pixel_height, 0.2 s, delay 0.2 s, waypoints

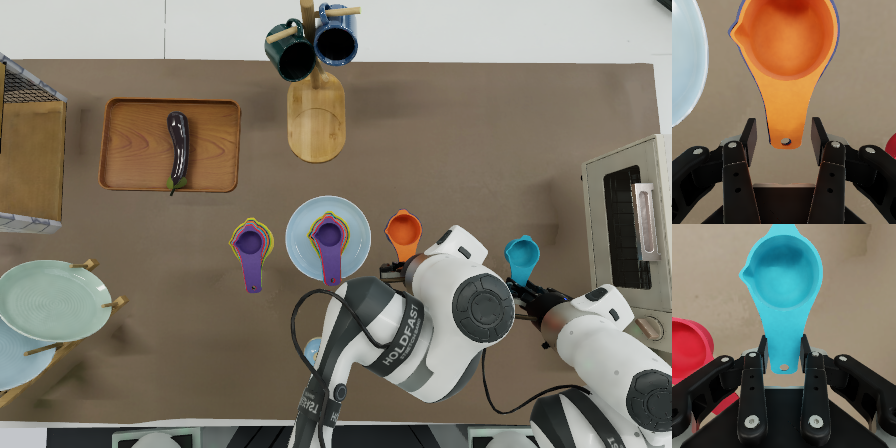R 388 731 -46, 4 94 34, 99 0 -12, 34. L 147 701 -6, -2 99 11, 100 1 7, 50. Camera 753, 0 99 11, 100 0 0

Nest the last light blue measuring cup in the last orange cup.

R523284082500499501466 L397252100502500500499
